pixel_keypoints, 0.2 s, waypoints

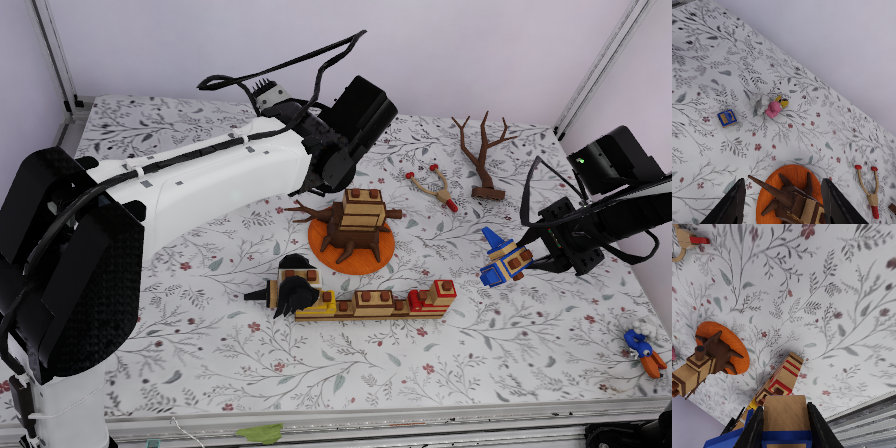R 291 46 717, -45 37 81, 47 87 -14, 31. L -61 -109 694, -29 -24 93, 82 -55 11, 53. Camera 699, 15 -62 -77

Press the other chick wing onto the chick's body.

R757502500681529500695562502 L459364581450364574419404557
